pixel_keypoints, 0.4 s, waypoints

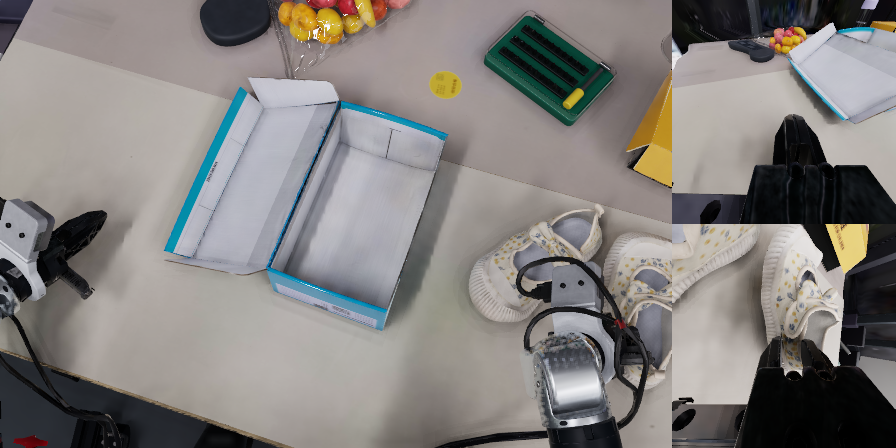R 324 125 846, 67 -8 74, 72 -17 -67, 20. L -279 -7 883, 58 -56 60, 79 56 -24, 0. Camera 883, 0 -38 -93

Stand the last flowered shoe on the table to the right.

R744706513786673499803672515 L178583500
